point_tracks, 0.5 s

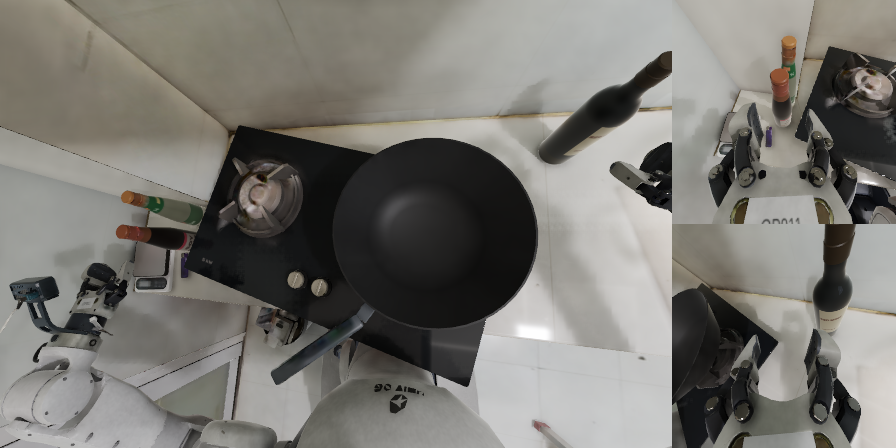R 449 -93 403, -34 -68 65, 94 -31 17, 63. L -484 91 591, 2 -83 56, 97 -13 -22, 62. Camera 733, -23 -17 -96
0: (738.9, 214.1, 0.325)
1: (612.7, 169.7, 0.396)
2: (653.4, 155.1, 0.410)
10: (87.9, 321.3, 0.523)
11: (131.9, 263.5, 0.581)
12: (102.9, 267.0, 0.600)

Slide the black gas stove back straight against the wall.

0: (667.9, 292.1, 0.384)
1: (566.1, 252.2, 0.434)
2: (576.3, 241.4, 0.482)
10: (86.0, 324.2, 0.520)
11: (130.5, 265.8, 0.580)
12: (100.8, 269.7, 0.597)
